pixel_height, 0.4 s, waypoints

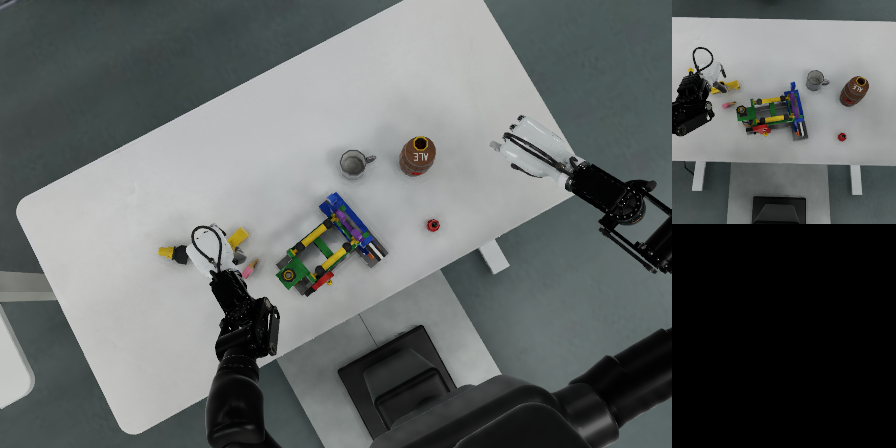R 324 1141 253, -35 93 -15, -73 -17 66, 35, tips -67 130 180, -66 179 195, -65 125 143, -84 131 131, -103 137 120. L -225 1330 108, 31 89 34, -71 -2 70, 34, tips 38 111 195, 41 177 210, 45 124 155, 66 127 146, 87 134 139. Camera 1395, 0 99 11, 100 0 0

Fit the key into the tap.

R505157253500500500505t500501500i500499500 L228242071498504506525t500496500i499505500
